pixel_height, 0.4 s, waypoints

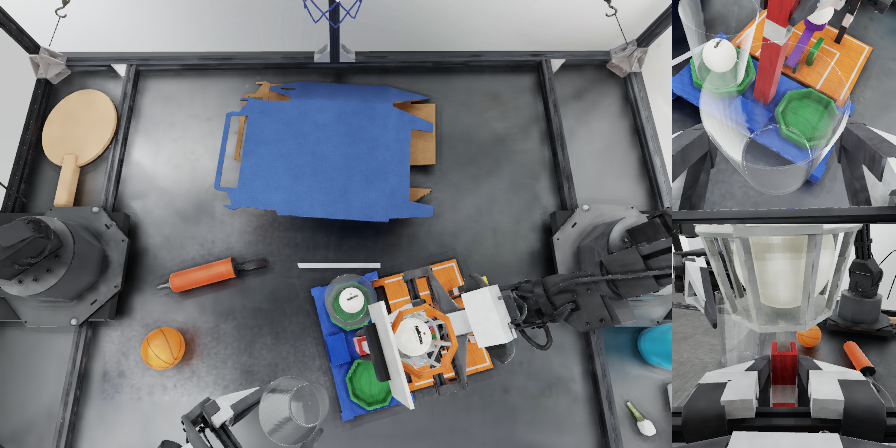R 34 529 -3, -96 13 -23, -24 -3 97, 20. L -57 530 -82, 69 44 57, 69 -17 -70, 68. Camera 688, -1 96 29, 100 1 0

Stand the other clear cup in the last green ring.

R337335165498527502480 L295413159501501499487
